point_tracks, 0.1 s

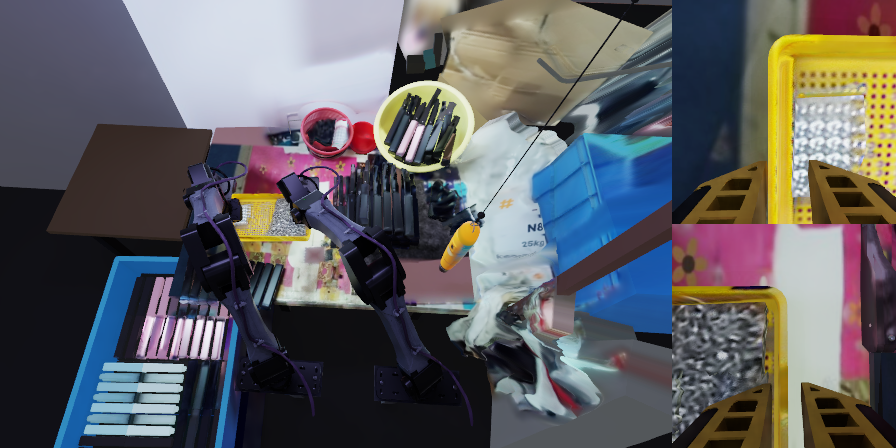R -74 -38 1106, 1 -4 100, 100 -3 -2, 13. L -313 -27 1107, 3 15 99, 100 -4 -3, 20. Camera 1003, 0 -47 -88
0: (307.5, 211.7, 0.986)
1: (305.7, 211.5, 1.106)
2: (316.8, 211.2, 1.105)
10: (217.6, 207.2, 0.988)
11: (238.3, 214.5, 1.107)
12: (224.9, 215.1, 1.108)

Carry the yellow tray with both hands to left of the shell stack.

0: (307.3, 211.4, 0.985)
1: (304.2, 212.1, 1.105)
2: (315.4, 211.9, 1.105)
10: (216.3, 205.4, 0.984)
11: (236.0, 213.3, 1.103)
12: (222.1, 213.4, 1.103)
